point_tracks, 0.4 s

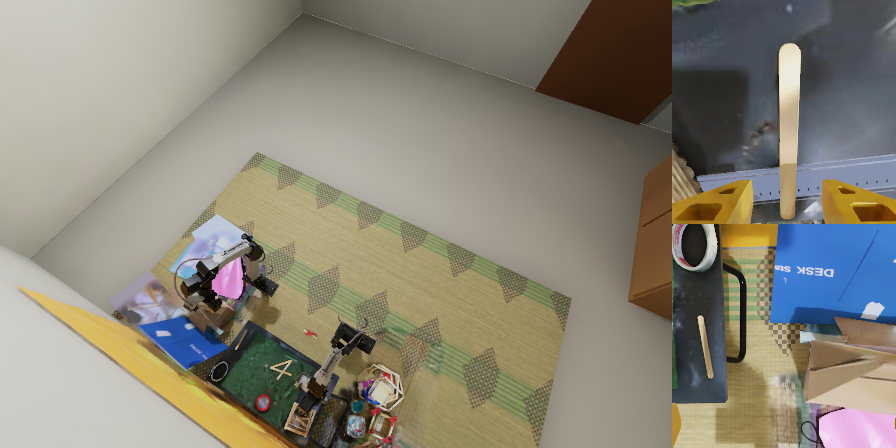R -607 374 1515, -23 80 56, -87 -43 25, 94. L -98 820 1568, -8 56 82, 54 -67 51, 29. Camera 1814, 0 -49 -87
0: (205.1, 287.0, 1.448)
1: (214.4, 310.9, 1.501)
2: (195.5, 298.9, 1.529)
10: (316.5, 391.6, 1.470)
11: (318.6, 390.3, 1.581)
12: (312.7, 399.9, 1.556)

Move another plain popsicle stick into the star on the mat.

0: (205.0, 287.0, 1.448)
1: (214.4, 310.9, 1.501)
2: (195.5, 298.9, 1.529)
10: (316.6, 391.7, 1.488)
11: (318.8, 390.3, 1.600)
12: (312.8, 399.7, 1.575)
